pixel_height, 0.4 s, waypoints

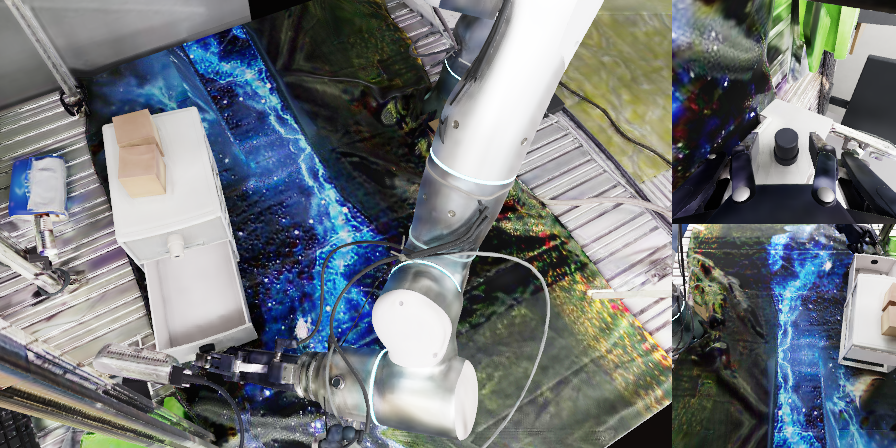R -188 826 163, -87 45 20, -48 -87 -15, 48. Camera 895, 2 89 45, 100 -3 0

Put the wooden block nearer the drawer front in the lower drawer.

R222360084497493495546
